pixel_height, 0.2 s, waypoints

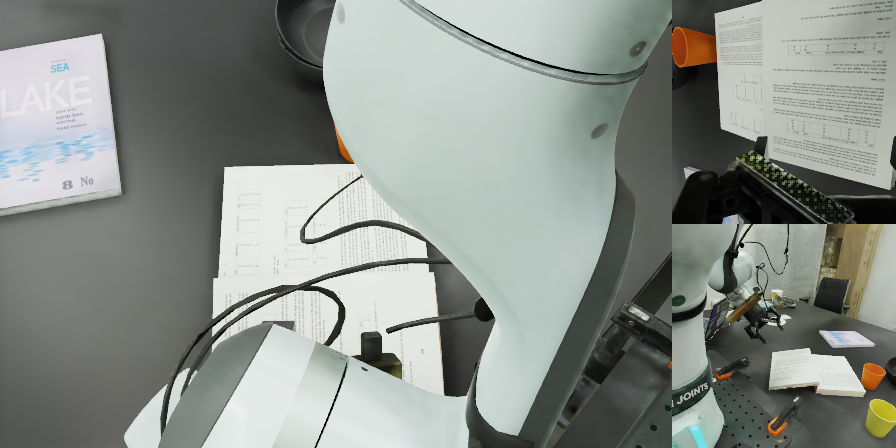R -39 676 304, 8 71 70, 3 70 -72, 88. Camera 823, 0 81 58, 100 0 0

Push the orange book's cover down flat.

R290393142500500500499
